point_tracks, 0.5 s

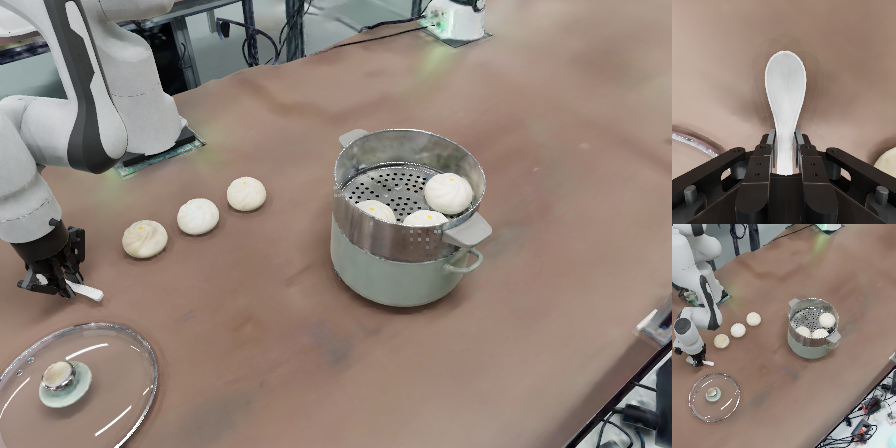R -451 102 839, -2 68 73, 29 -70 66, 16. Camera 718, 1 -69 -72
0: (40.2, 237.2, 0.751)
1: (63.0, 292.5, 0.827)
2: (76.8, 276.0, 0.851)

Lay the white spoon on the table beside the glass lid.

0: (39.7, 248.9, 0.752)
1: (65.8, 299.8, 0.832)
2: (73.5, 290.6, 0.846)
